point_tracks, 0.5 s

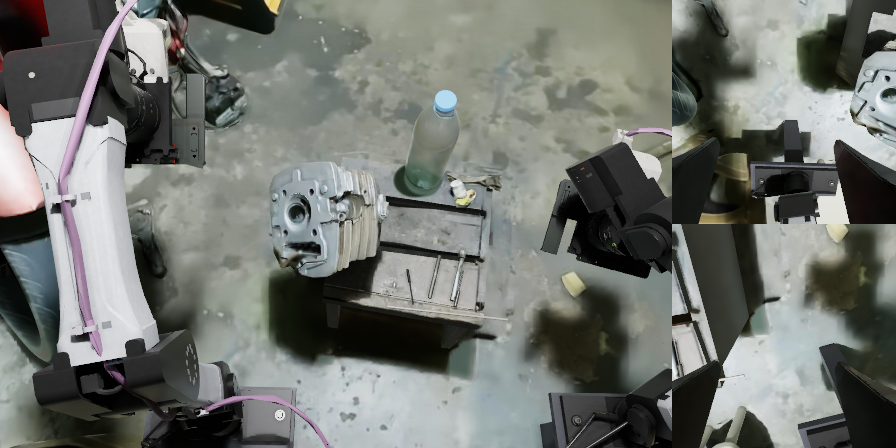R 358 37 786, 17 -4 98, 95 27 -16, 86. L -214 -83 665, 1 -4 100, 100 0 -1, 87. Camera 872, 0 -41 -91
0: (607.9, 257.5, 0.667)
1: (544.4, 239.4, 0.794)
2: (618.7, 259.5, 0.777)
10: (123.3, 146.6, 0.545)
11: (205.8, 156.4, 0.664)
12: (119.6, 156.7, 0.665)

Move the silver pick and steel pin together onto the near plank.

0: (623.9, 255.1, 0.654)
1: (554.0, 238.2, 0.780)
2: (629.9, 257.1, 0.766)
10: (123.2, 146.5, 0.545)
11: (205.8, 156.3, 0.664)
12: (119.6, 156.4, 0.665)
